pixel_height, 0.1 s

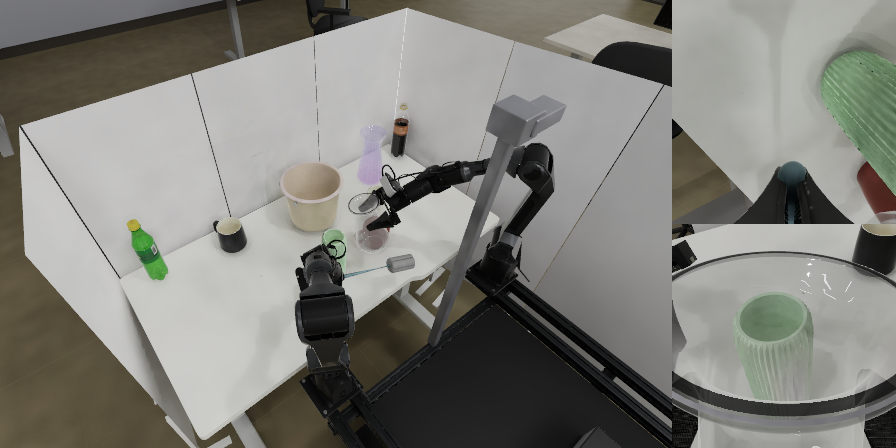R 91 821 813, -85 47 -23, -23 5 97, 76. L 3 917 666, 21 89 41, -30 -34 89, 2. Camera 1049, 0 72 69, 100 0 0

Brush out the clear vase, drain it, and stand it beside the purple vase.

R366214241499500504460 L331266183513517516498
